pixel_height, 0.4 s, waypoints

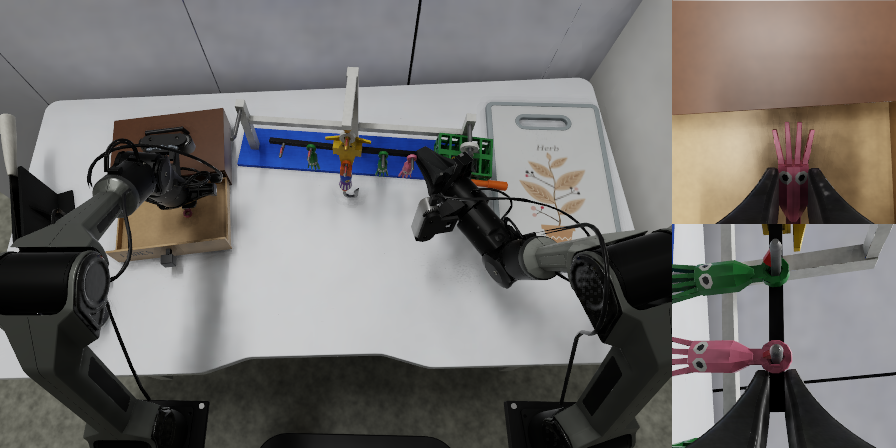R 117 687 415, -55 7 83, 8 -99 14, 8. L -315 793 402, -2 96 28, 100 1 5, 15. Camera 844, -4 92 40, 100 4 0

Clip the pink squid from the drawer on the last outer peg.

R424158157500500500492 L183206128507462463485
